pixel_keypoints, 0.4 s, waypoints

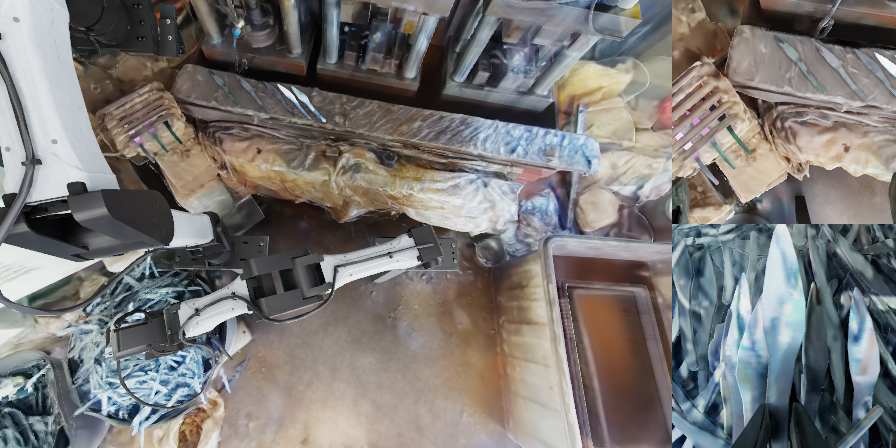R -448 273 727, -66 33 68, -19 -94 27, 13. L -301 -286 472, -6 -23 97, 100 1 7, 98. Camera 1216, 5 -28 -96

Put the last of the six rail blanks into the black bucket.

R332660499319680497318651502 L257180500
